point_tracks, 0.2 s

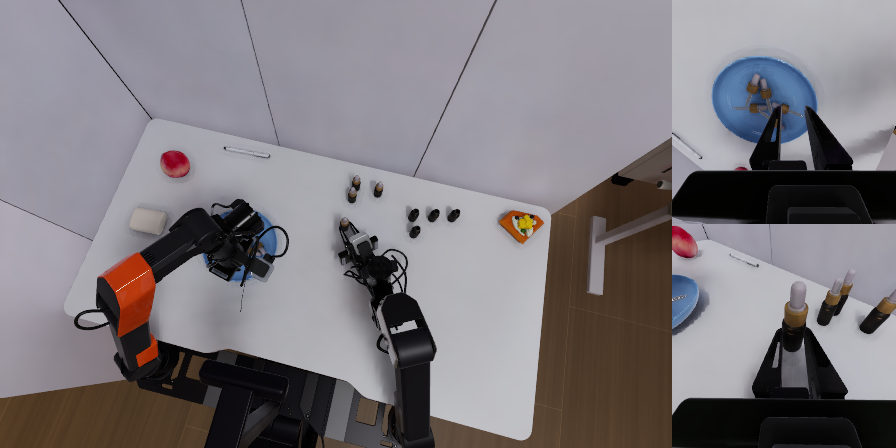R 25 8 1009, -44 -78 45, 89 -43 13, 22. L -224 92 924, 5 32 95, -46 85 -26, 26. Camera 1021, 0 -31 -95
0: (367.7, 265.4, 0.954)
1: (338.5, 230.7, 1.006)
2: (352.8, 223.7, 1.011)
10: (225.4, 250.1, 0.810)
11: (236.4, 271.4, 0.918)
12: (246.5, 254.5, 0.930)

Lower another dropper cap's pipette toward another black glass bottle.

0: (384.1, 251.8, 0.977)
1: (363.8, 214.1, 1.033)
2: (370.9, 211.9, 1.035)
10: (218.7, 245.3, 0.818)
11: (235.1, 268.5, 0.924)
12: (237.1, 249.7, 0.939)
